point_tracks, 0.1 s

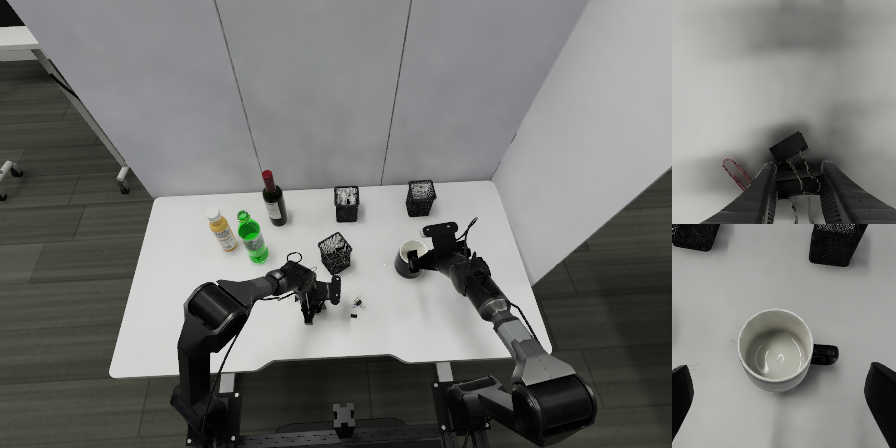R 238 69 940, -13 -14 98, 98 -19 10, 99. L -56 238 1061, 17 52 83, -5 85 -52, 24. Camera 1040, -2 -53 -85
0: (449.5, 262.8, 0.822)
1: (407.0, 255.7, 0.934)
2: (451.4, 246.6, 0.946)
10: (307.0, 291.1, 0.961)
11: (316.1, 314.1, 1.050)
12: (317.3, 299.3, 1.073)

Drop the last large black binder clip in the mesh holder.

0: (449.5, 262.8, 0.822)
1: (406.9, 255.7, 0.934)
2: (451.5, 246.6, 0.946)
10: (306.4, 290.6, 0.960)
11: (315.7, 312.3, 1.051)
12: (316.6, 300.2, 1.070)
